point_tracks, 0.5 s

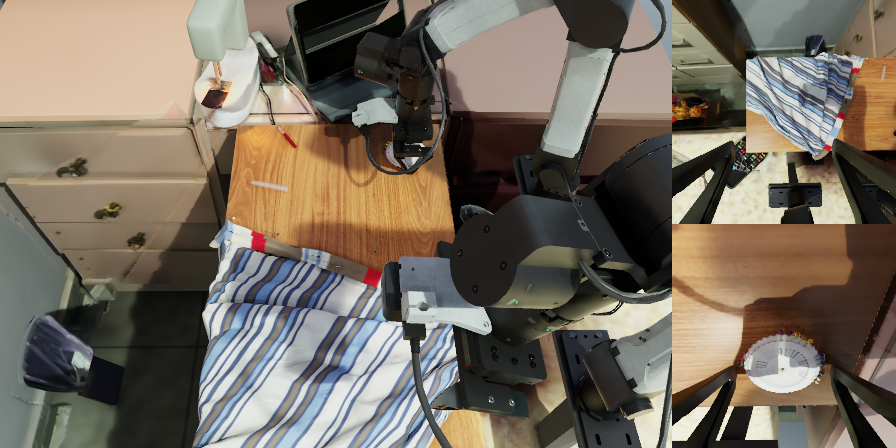R 131 -140 1036, 1 56 83, 0 -83 56, 97. L 93 113 514, -47 49 73, -1 -84 55, 98. Camera 797, 0 -56 -83
0: (414.1, 99.3, 0.936)
1: (409.7, 172.7, 1.003)
2: (405.2, 124.5, 1.069)
10: (534.6, 296.2, 0.426)
11: (431.4, 289.4, 0.546)
12: (446.0, 414.1, 0.482)

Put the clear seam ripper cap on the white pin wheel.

0: (395.9, 81.2, 0.890)
1: (389.9, 159.3, 0.957)
2: (388.7, 109.6, 1.022)
10: (534.7, 296.1, 0.426)
11: (431.3, 289.3, 0.546)
12: (445.9, 414.0, 0.481)
